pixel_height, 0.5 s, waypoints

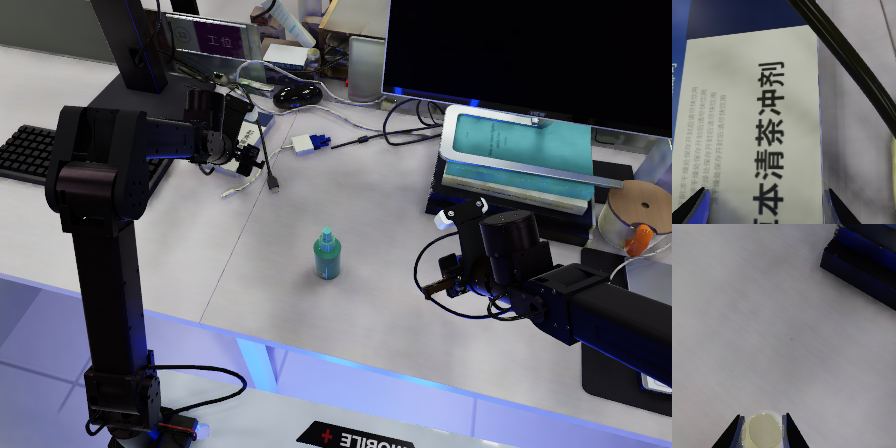R 181 637 403, -27 71 65, 92 0 39, 20. L -212 702 713, 9 75 65, 92 19 -35, 56. Camera 725, 0 80 60, 100 0 0

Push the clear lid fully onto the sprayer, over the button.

R426252125500463500480 L218178004491500499499
